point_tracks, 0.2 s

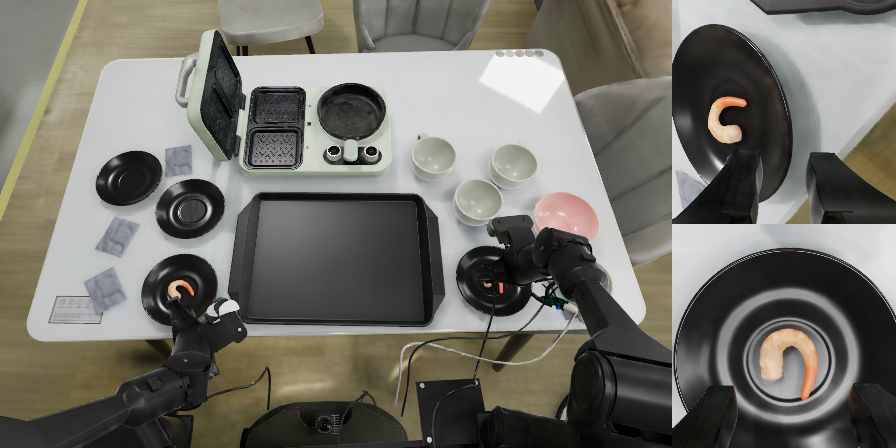R 326 100 825, -2 28 96, 99 -13 6, 54. L -267 190 799, -28 -14 95, 39 89 24, 21. Camera 856, -1 -44 -90
0: (531.7, 263.4, 0.710)
1: (484.8, 277.9, 0.823)
2: (521.7, 272.6, 0.828)
10: (191.3, 351.7, 0.685)
11: (199.6, 333.7, 0.804)
12: (189.3, 315.7, 0.794)

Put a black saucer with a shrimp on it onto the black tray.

0: (532.2, 263.8, 0.708)
1: (485.2, 278.3, 0.821)
2: (522.1, 272.9, 0.826)
10: (189.1, 351.5, 0.684)
11: (195.6, 333.0, 0.802)
12: (185.4, 315.7, 0.792)
